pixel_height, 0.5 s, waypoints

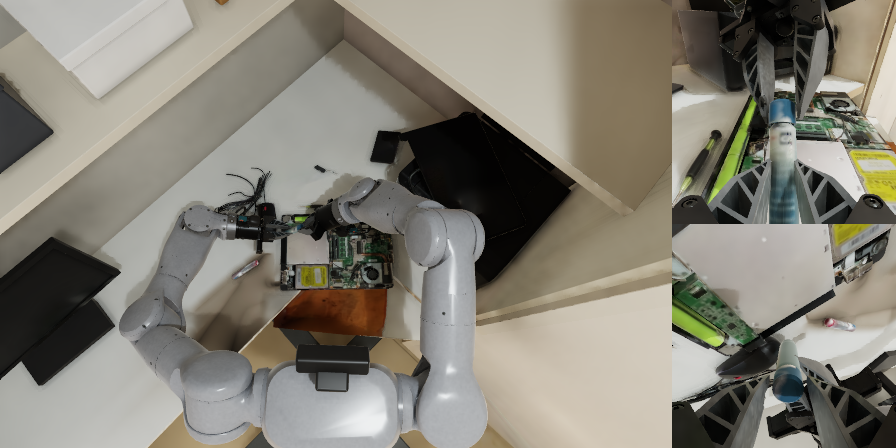R -88 1118 354, -73 68 -7, -31 -42 -85, 25. L -126 1150 351, 95 30 3, 5 -5 -100, 14. Camera 1232, 1 95 31, 100 -1 0

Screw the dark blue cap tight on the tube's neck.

R302228113446550495488 L290232082500500500486
